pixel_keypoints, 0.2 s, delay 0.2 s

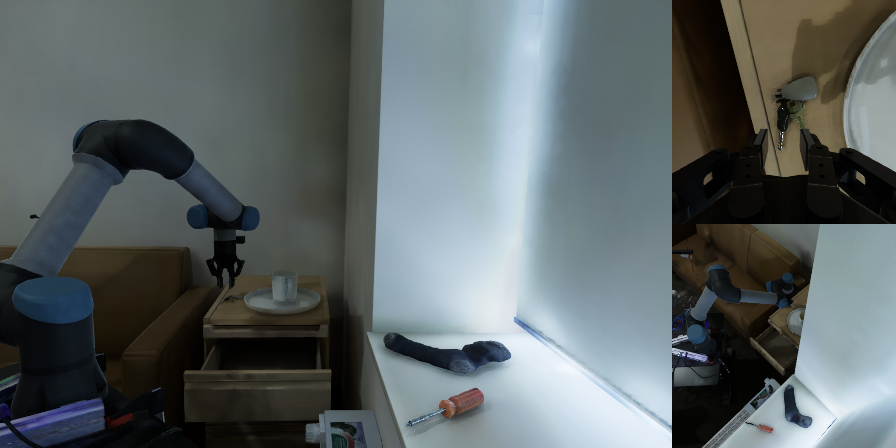R -386 206 1486, -1 99 13, 99 3 -13, 30. Camera 670, 2 -99 -13

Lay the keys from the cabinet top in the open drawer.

R390543501385593500396594501
